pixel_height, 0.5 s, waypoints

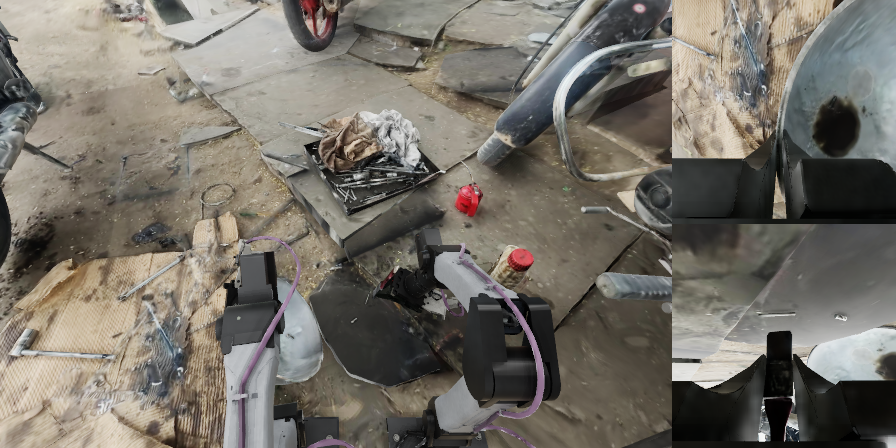R 131 725 370, -36 93 10, -37 -4 -93, 24. L -214 603 240, -56 71 43, 83 51 24, 4. Camera 763, 0 77 64, 100 -1 0

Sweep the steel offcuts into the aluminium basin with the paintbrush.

R386294027501502498476 L231321160500500500496
